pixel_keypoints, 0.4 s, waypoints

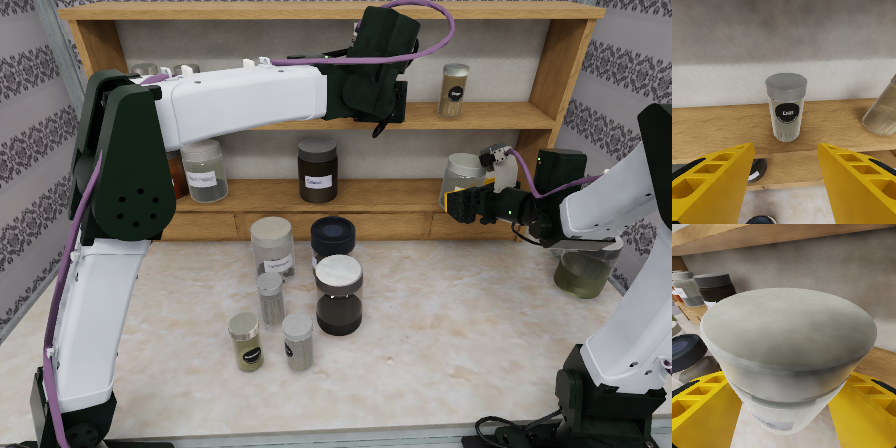R 242 -59 737, -54 -27 80, 83 -29 47, 70. L 56 -213 664, 5 -30 95, 100 5 -4, 61. Camera 530, 0 -82 -57

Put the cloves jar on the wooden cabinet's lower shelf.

R682475503614458513631447488 L535315500557316500508314500
